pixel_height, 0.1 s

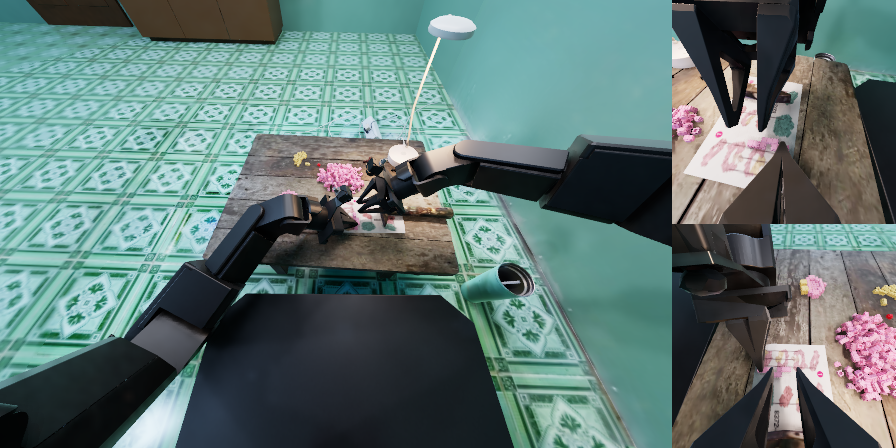R 70 386 279, -76 65 -5, -5 2 100, 26. L 49 416 243, 84 52 15, 18 -2 -98, 0. Base. Camera 439, 1 86 50, 100 -1 0

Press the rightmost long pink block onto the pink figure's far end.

R366203061500500500501 L353224033498501499500 B500500500
